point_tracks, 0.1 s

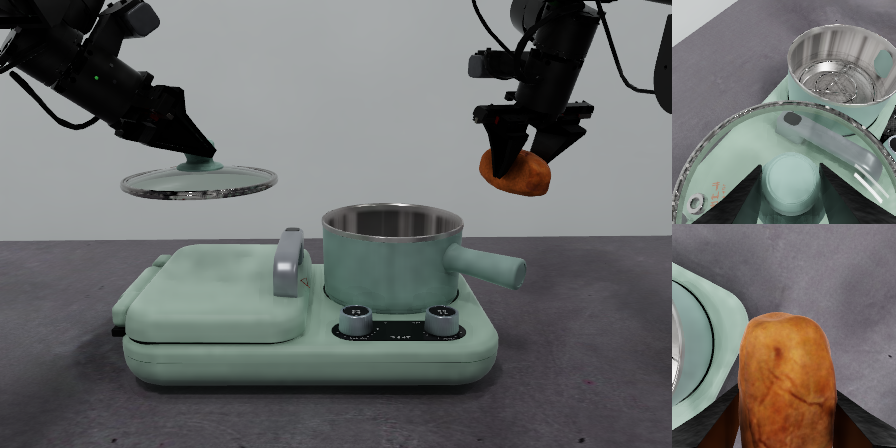R 215 -63 732, -16 83 54, 89 -11 44, 46. L -144 -79 634, 67 45 59, 57 20 -79, 34. Camera 312, 0 -97 -25
0: (550.9, 75.5, 0.667)
1: (494.1, 173.5, 0.717)
2: (536.3, 169.5, 0.746)
10: (92.2, 80.1, 0.563)
11: (207.6, 150.6, 0.613)
12: (187.0, 145.5, 0.656)

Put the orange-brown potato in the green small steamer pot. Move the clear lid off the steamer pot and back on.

0: (534.2, 76.4, 0.662)
1: (484.2, 174.7, 0.715)
2: (515.6, 171.8, 0.736)
10: (92.2, 80.3, 0.563)
11: (204.8, 149.9, 0.618)
12: (189.5, 146.1, 0.650)
